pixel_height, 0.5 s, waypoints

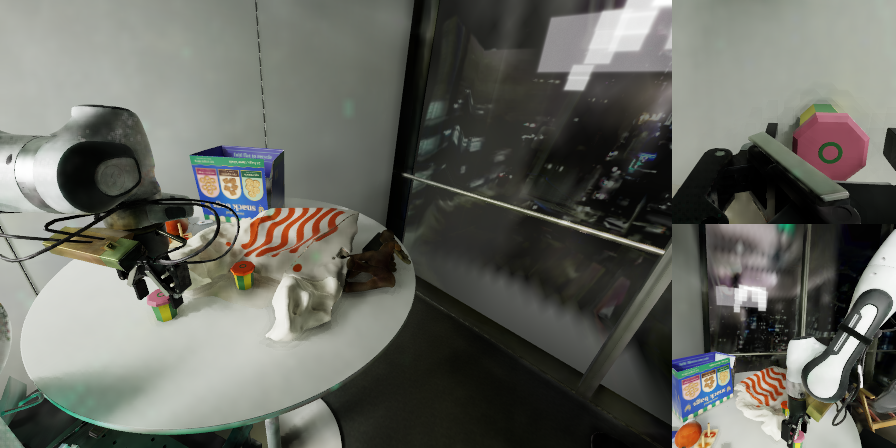R -332 384 422, -1 100 -2, -97 -1 25, 78. Camera 426, 2 44 90, 100 -3 0

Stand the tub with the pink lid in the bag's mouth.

R164301039503499498499
